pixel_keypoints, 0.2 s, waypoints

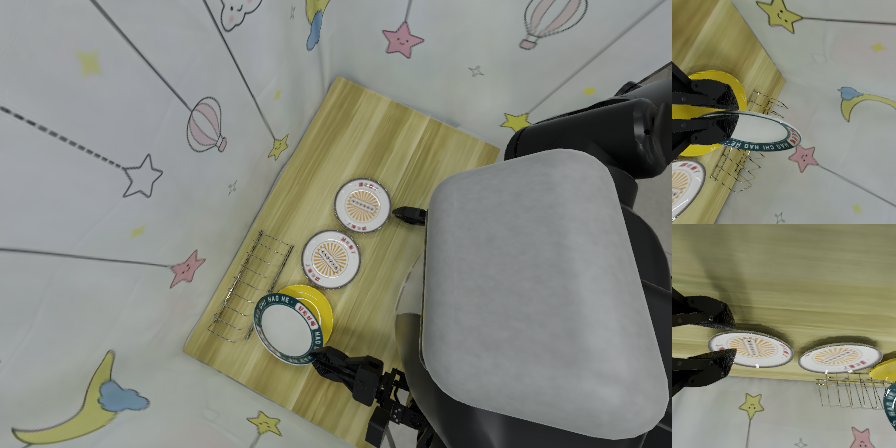R 184 -29 840, -82 -15 55, -49 -31 -81, 26. L -53 315 675, -91 -22 36, 16 -97 -18, 5. Camera 862, 0 -19 -98

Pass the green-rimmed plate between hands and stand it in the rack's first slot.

R603494503564489504560481504 L520729496472704483471716477
